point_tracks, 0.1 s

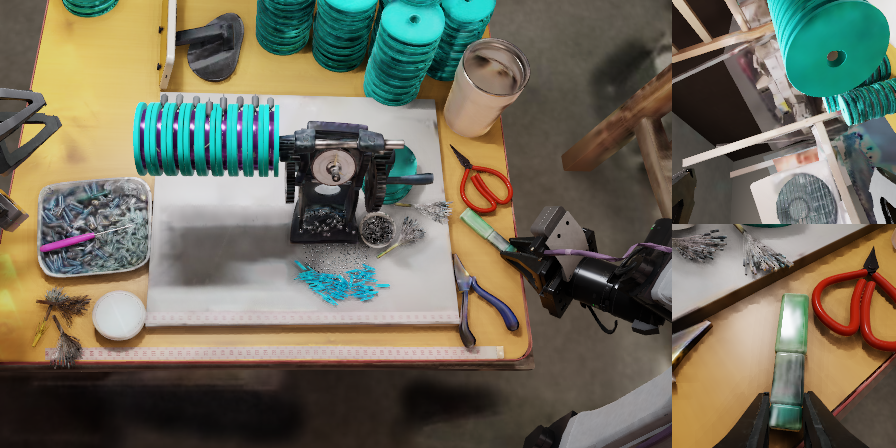R 235 36 903, -71 -32 63, 60 -74 30, 16. L -291 -107 672, 90 -35 25, -24 7 97, 89. Camera 838, 11 -37 -92
0: (601.3, 285.2, 0.828)
1: (507.2, 261.7, 0.898)
2: (521.5, 240.8, 0.909)
10: (-91.3, 153.9, 0.642)
11: (47.8, 126.2, 0.725)
12: (27.8, 101.0, 0.619)

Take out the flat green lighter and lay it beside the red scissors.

0: (598.0, 289.5, 0.828)
1: (503.7, 264.8, 0.895)
2: (515.6, 247.4, 0.906)
10: (-91.4, 153.8, 0.642)
11: (47.8, 126.3, 0.725)
12: (27.7, 100.9, 0.619)
